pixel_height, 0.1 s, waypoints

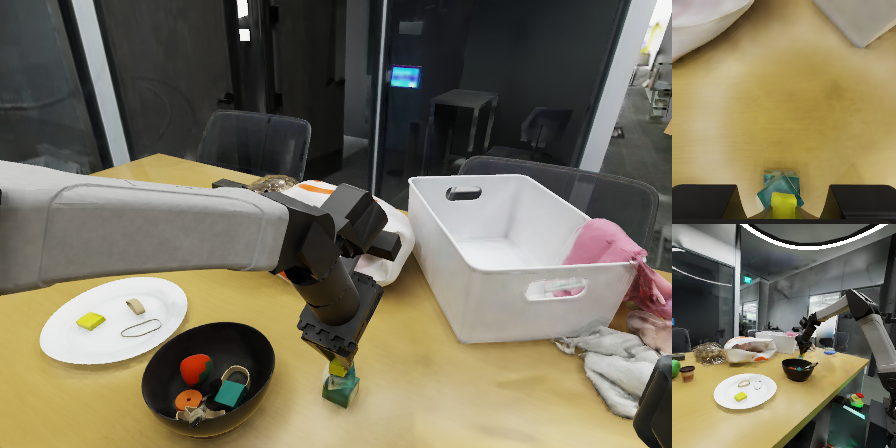R 10 405 382, 28 87 41, 85 -2 -53, 17. Camera 483, 1 46 89, 100 -1 0

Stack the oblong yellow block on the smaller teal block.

R341359073502501498483
